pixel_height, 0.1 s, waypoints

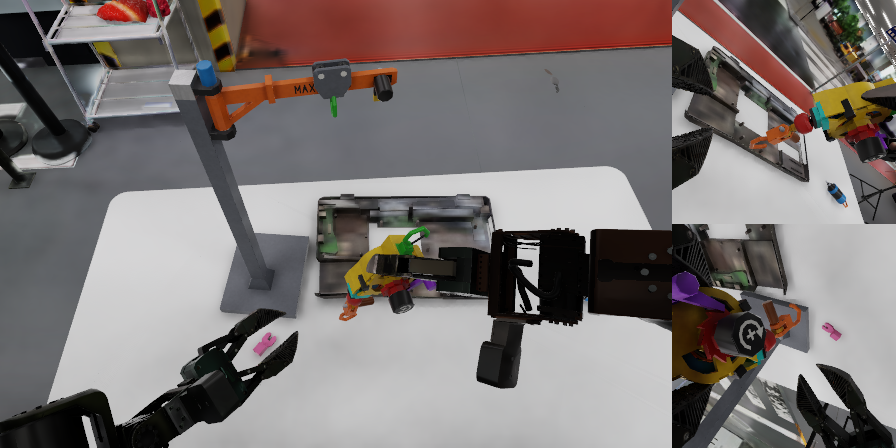R 37 603 330, -72 58 37, -68 -70 -22, 80. L -113 684 278, 61 37 70, 50 50 -71, 32. Camera 845, -4 82 56, 100 5 0

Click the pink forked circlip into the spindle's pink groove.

R383267247503492494458 L279332142498499500499
